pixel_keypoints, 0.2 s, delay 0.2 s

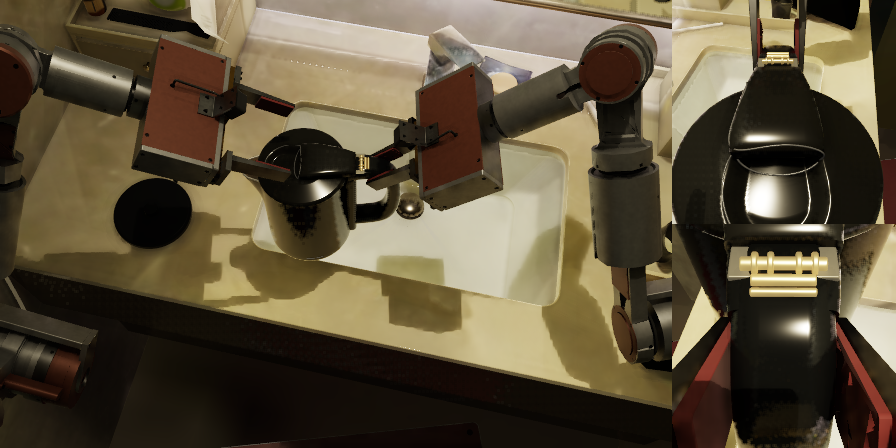R 55 -68 847, -74 29 61, 2 -89 45, 27. L -67 -99 786, 88 22 41, -2 90 -44, 84. Camera 947, 0 -45 -90

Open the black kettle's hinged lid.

R623369500543430507543410493 L372361550464454543467348542
